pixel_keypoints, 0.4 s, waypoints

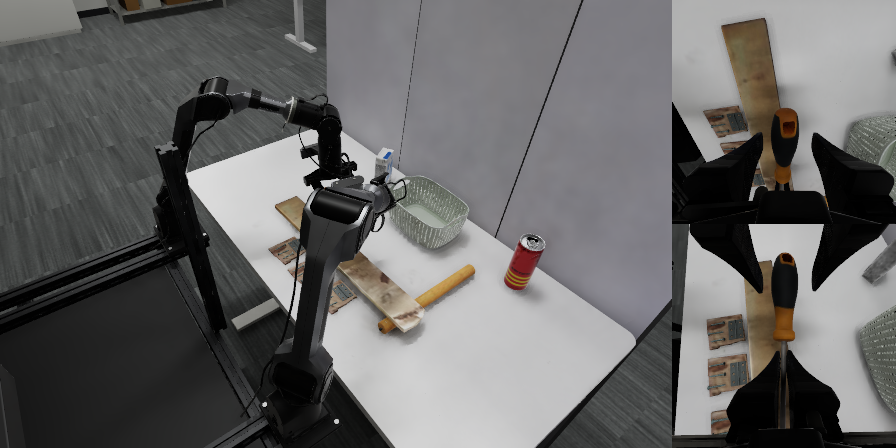R 27 -2 1104, -28 23 93, 90 -28 34, 6. L -12 -77 1159, 3 74 67, 89 -33 33, 61. Camera 840, 1 -74 -67

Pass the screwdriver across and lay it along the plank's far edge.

R531480498512501498518498496 L479378489499429490469445490
